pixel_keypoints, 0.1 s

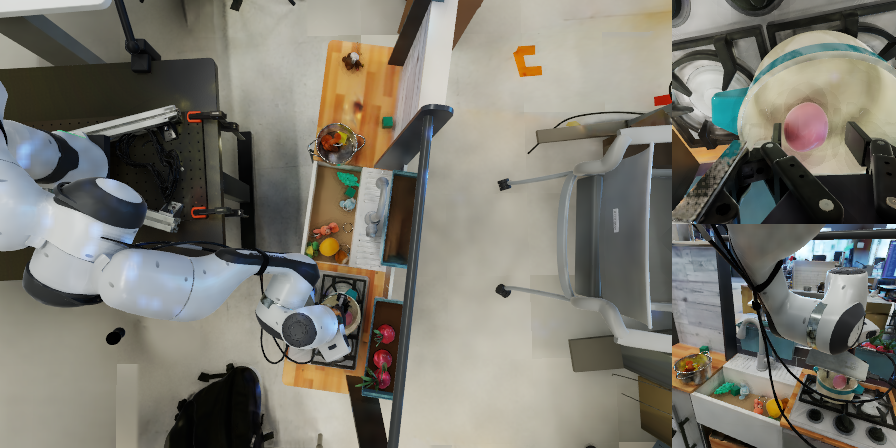R 24 271 1006, 28 19 94, 31 -94 9, 56. Camera 1092, 0 -4 -100

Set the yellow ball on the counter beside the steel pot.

R496645470504657474511623473
